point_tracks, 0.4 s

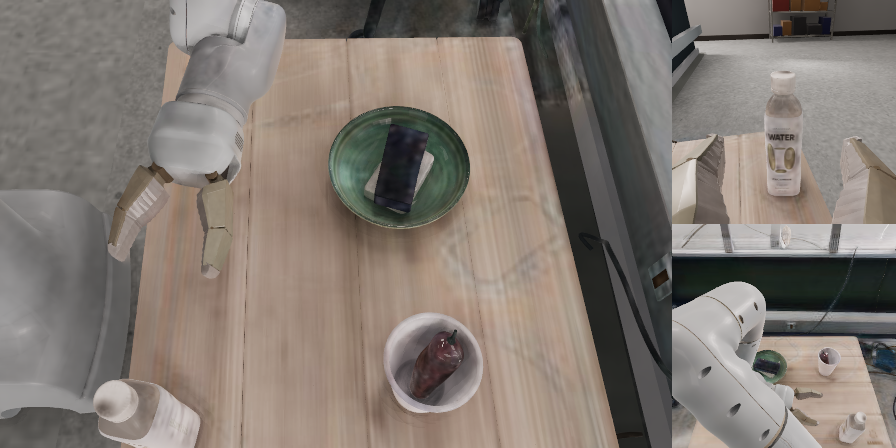R -171 34 571, -17 94 -30, -98 -16 8, 103. Camera 731, 0 -45 -89
0: (193.4, 149.2, 0.606)
1: (223.8, 268.1, 0.566)
2: (104.5, 248.1, 0.576)

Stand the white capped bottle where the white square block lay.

done
